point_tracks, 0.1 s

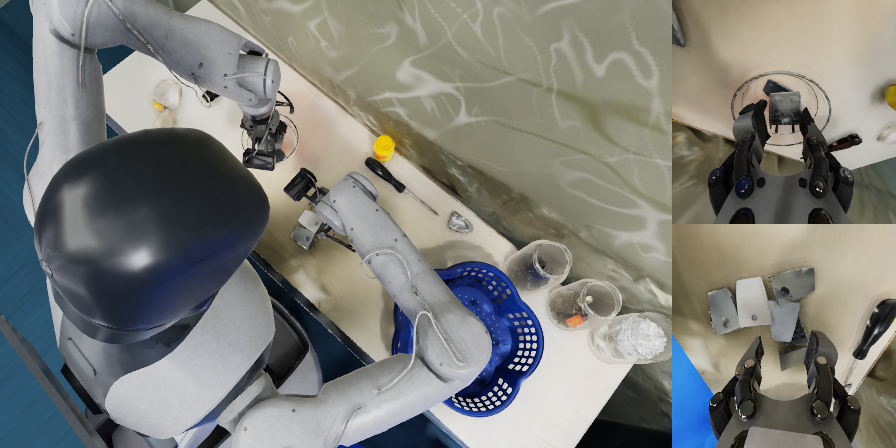R 1 -21 1139, -9 7 99, 65 -75 11, 59. L -165 -197 1169, -1 35 94, -99 -13 4, 42. Camera 1137, 0 -28 -96
0: (341.7, 209.8, 1.020)
1: (325.2, 227.8, 1.134)
2: (347.4, 202.1, 1.143)
10: (259.4, 112.5, 1.057)
11: (253.7, 139.4, 1.170)
12: (279.3, 142.5, 1.168)

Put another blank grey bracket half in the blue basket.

0: (340.7, 211.0, 1.030)
1: (324.5, 228.8, 1.145)
2: (346.3, 203.6, 1.154)
10: (259.9, 115.3, 1.069)
11: (262.7, 142.8, 1.182)
12: (270.9, 143.8, 1.181)
